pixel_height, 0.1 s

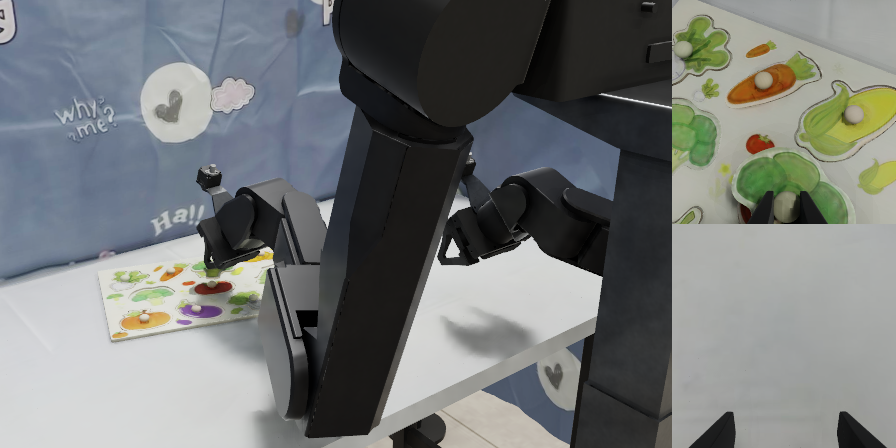R 168 428 971, -42 71 57, 80 0 60, 46. L -180 459 1016, -51 70 50, 70 1 71, 12. Camera 510, 0 37 93, 100 0 0

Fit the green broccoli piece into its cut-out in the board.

R457253082500500500501 L197259055501488500493
